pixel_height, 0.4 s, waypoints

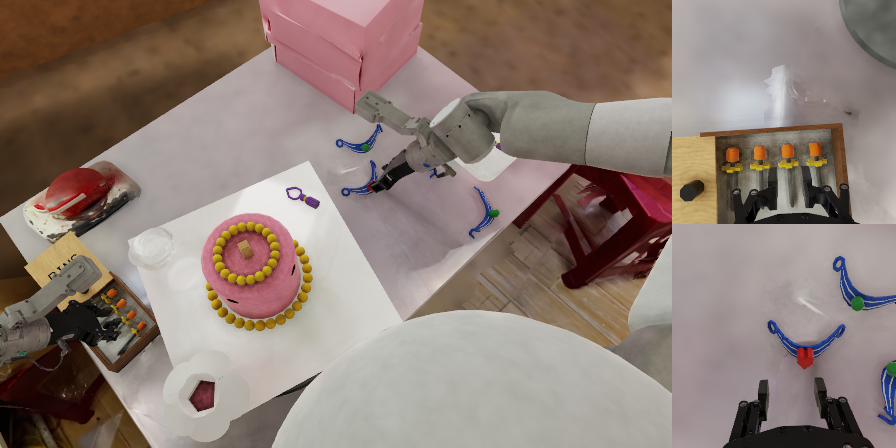R 93 784 464, -38 89 24, 58 3 81, 43. L -416 824 188, 33 87 36, 72 1 -69, 22. Camera 897, 0 91 42, 100 0 0

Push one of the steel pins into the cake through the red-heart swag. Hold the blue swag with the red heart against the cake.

R386180071501515495501 L109319071499500500501
